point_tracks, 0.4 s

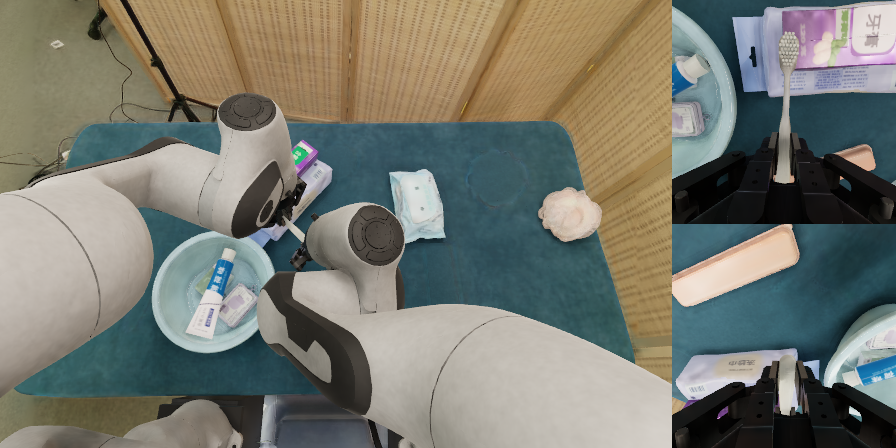R -51 38 723, -30 8 95, -70 66 -27, 14. L -108 -15 743, 0 38 93, 70 -66 27, 10. Camera 854, 0 -37 -93
0: (326.9, 241.3, 0.608)
1: (316.6, 237.5, 0.727)
2: (304.3, 249.1, 0.718)
10: (274.2, 189.6, 0.631)
11: (288.7, 211.9, 0.747)
12: (277.8, 221.6, 0.738)

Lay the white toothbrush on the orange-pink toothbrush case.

0: (326.9, 241.1, 0.608)
1: (314.1, 239.9, 0.725)
2: (306.9, 246.7, 0.720)
10: (274.2, 189.6, 0.631)
11: (287.7, 212.9, 0.746)
12: (278.9, 220.7, 0.739)
